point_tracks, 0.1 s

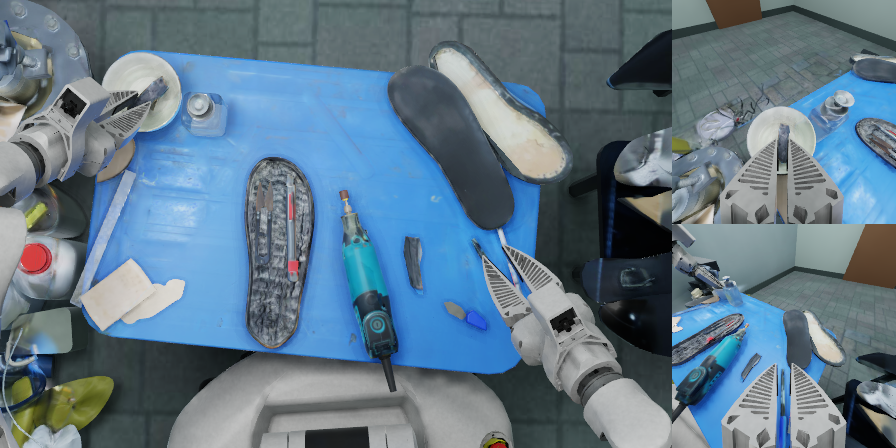R 220 49 1366, -36 -57 74, 86 -51 2, 22. L -280 -167 1427, 38 -38 84, 77 64 -6, 15. Camera 1467, -1 -7 -100
0: (545.2, 318.2, 1.278)
1: (486.3, 268.9, 1.366)
2: (513.2, 252.9, 1.367)
10: (85.4, 130.8, 1.326)
11: (145.6, 112.4, 1.426)
12: (126.5, 96.4, 1.428)

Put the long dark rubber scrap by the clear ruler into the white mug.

0: (545.4, 318.2, 1.278)
1: (486.6, 268.8, 1.366)
2: (513.1, 253.0, 1.367)
10: (86.4, 130.5, 1.326)
11: (149.1, 114.2, 1.425)
12: (125.0, 94.1, 1.428)
